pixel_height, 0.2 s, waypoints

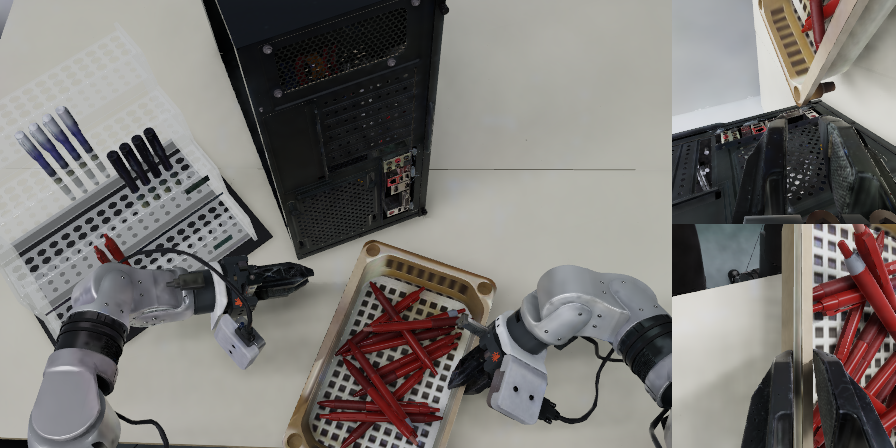R 89 792 189, -58 76 -30, -81 -48 33, 9. L -94 745 308, 90 35 26, -36 93 -3, 18. Camera 868, -6 89 45, 100 7 0

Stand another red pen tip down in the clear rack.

R461385076500500500491 L321281125511526526499
